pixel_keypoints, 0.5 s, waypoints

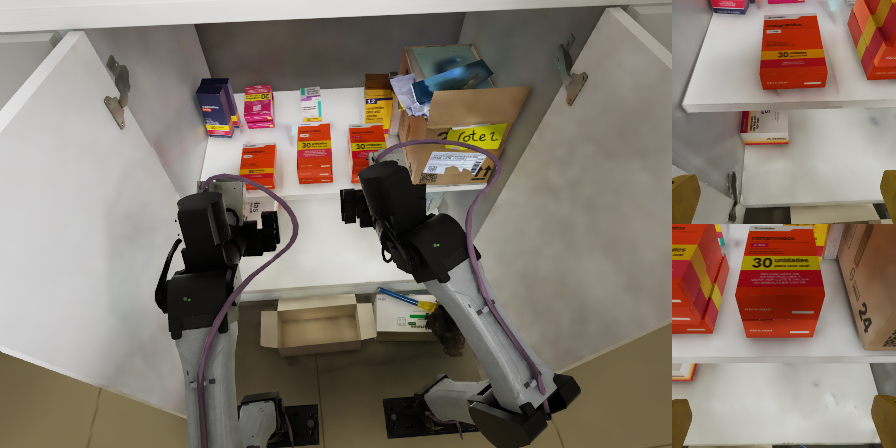R 81 -57 681, -5 -41 91, 100 -8 2, 94. L -174 -10 660, -4 -41 91, 100 -5 2, 94. Camera 938, -1 -57 -82

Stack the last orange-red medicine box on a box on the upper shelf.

done
